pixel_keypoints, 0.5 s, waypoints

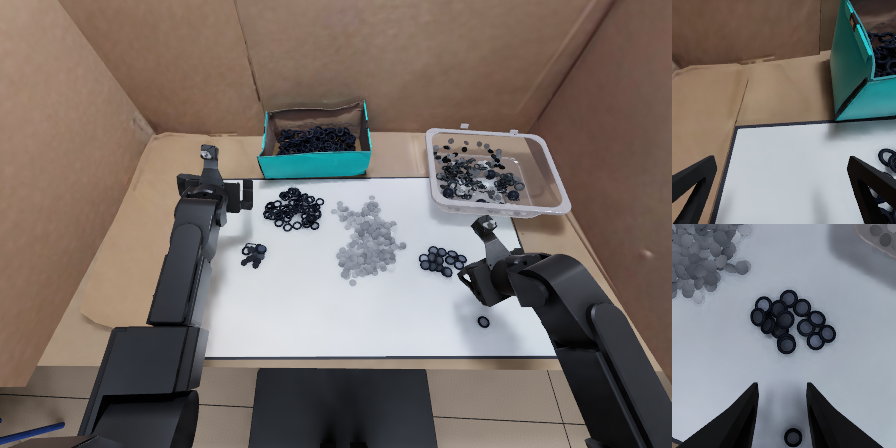R 265 97 534, -16 11 98, 92 -35 19, 36. L -260 -96 629, -12 -47 87, 98 6 17, 99. Base. Camera 605, 0 -50 -87

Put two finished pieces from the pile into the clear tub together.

R663569632613581600630565601 L374470500416441501359435499 B500500500
